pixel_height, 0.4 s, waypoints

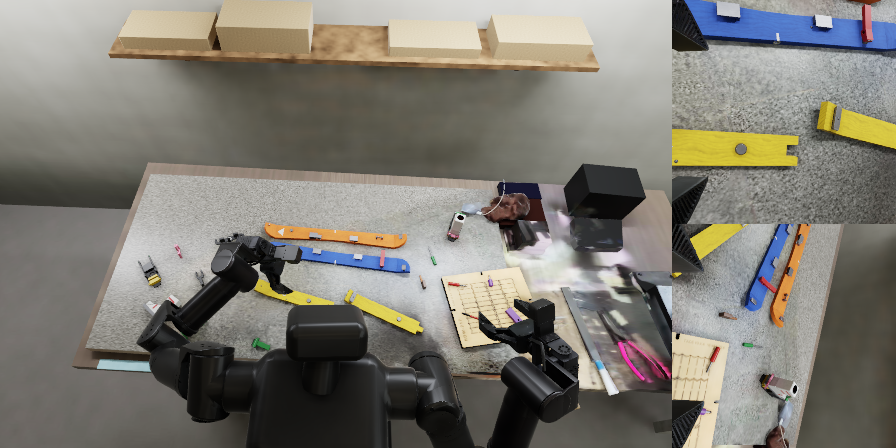R 429 1059 398, -26 58 77, 95 0 32, 103. L -132 1246 567, 45 89 0, -20 10 -97, 103. Camera 1344, 0 85 53, 100 0 0

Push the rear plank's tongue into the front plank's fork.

L290292056492510515500
